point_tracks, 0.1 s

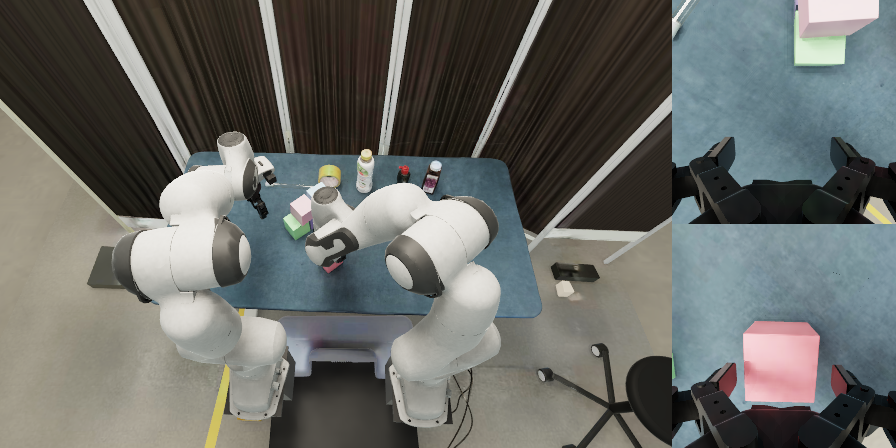R -21 95 1259, 2 53 85, 63 65 -42, 85. L -270 -56 1233, 2 51 86, 60 68 -42, 85. Camera 1216, -2 -51 -86
0: (328.5, 233.9, 1.157)
1: (320.6, 241.3, 1.281)
2: (339.5, 261.9, 1.237)
10: (248.7, 186.4, 1.130)
11: (264.6, 218.0, 1.211)
12: (248.8, 197.5, 1.255)

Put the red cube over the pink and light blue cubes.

0: (327.6, 233.5, 1.158)
1: (319.7, 240.4, 1.283)
2: (338.1, 261.4, 1.239)
